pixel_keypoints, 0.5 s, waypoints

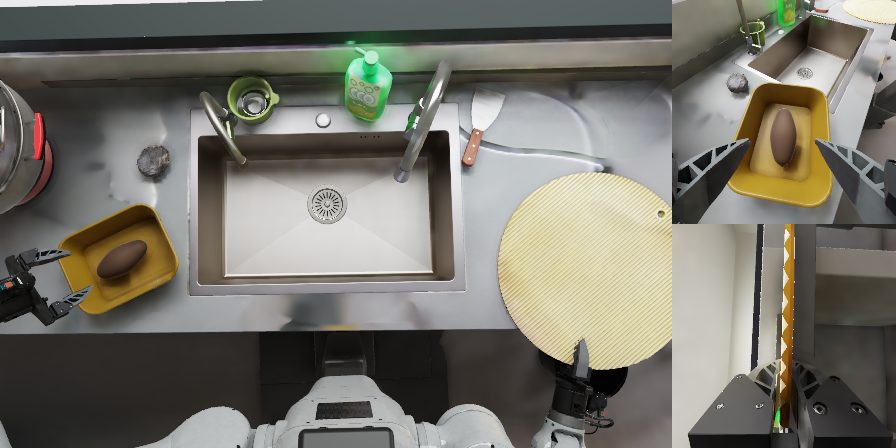R 557 275 1104, 24 -97 8, 2 8 100, 6. L -533 99 983, 54 -30 79, 57 82 -7, 78. Camera 1316, -1 -8 -100

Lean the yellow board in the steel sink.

R732759484745682484742679478 L180609500255604500228540500
